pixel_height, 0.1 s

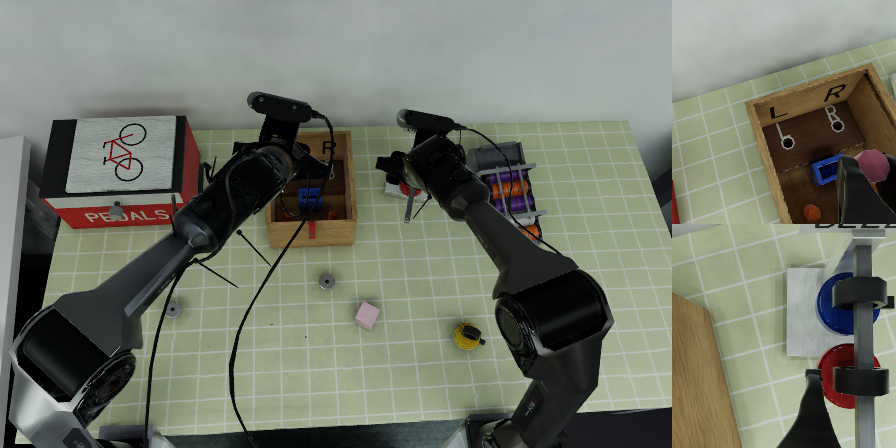R 172 778 455, 9 90 43, 98 1 -21, 52. L -39 679 433, 18 75 64, 96 1 -27, 15. Camera 909, 4 91 42, 100 -4 0

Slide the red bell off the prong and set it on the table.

R415176115501501500501 L294152230500500500485
